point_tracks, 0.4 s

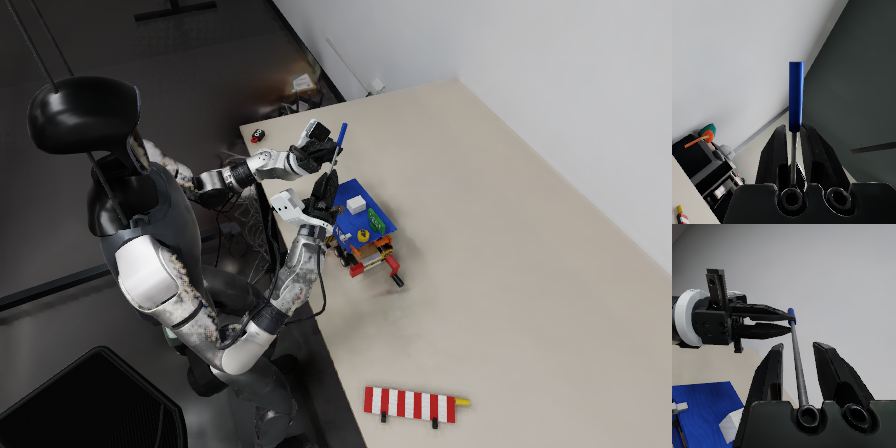R -12 -88 764, 24 -92 32, 60 -12 -79, 23. L -1 -150 794, 65 -9 -75, -71 -42 -57, 9. Camera 792, 0 -64 -77
0: (313.1, 236.5, 0.726)
1: (323.1, 179.5, 0.781)
2: (336.5, 174.7, 0.748)
10: (299.6, 159.6, 0.884)
11: (330.2, 142.7, 0.785)
12: (341.0, 150.7, 0.802)

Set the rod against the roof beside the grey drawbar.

0: (313.6, 236.2, 0.726)
1: (324.2, 179.2, 0.780)
2: (336.6, 174.8, 0.749)
10: (299.6, 159.5, 0.884)
11: (332.0, 144.0, 0.788)
12: (339.3, 149.4, 0.799)
